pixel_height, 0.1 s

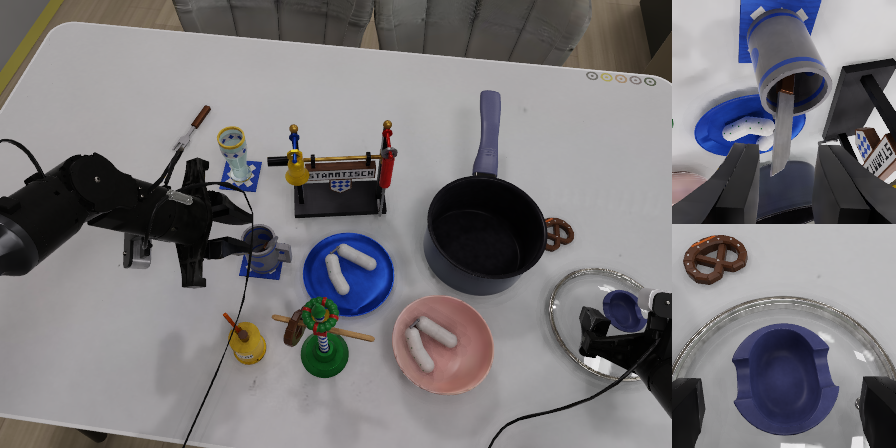R 384 639 214, 11 66 74, 99 2 -16, 77. L -126 570 311, 54 81 25, -4 -27 96, 25. Camera 698, 0 87 50, 100 0 0

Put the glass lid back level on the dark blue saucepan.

R625315059502500499501 L240233128500500500501
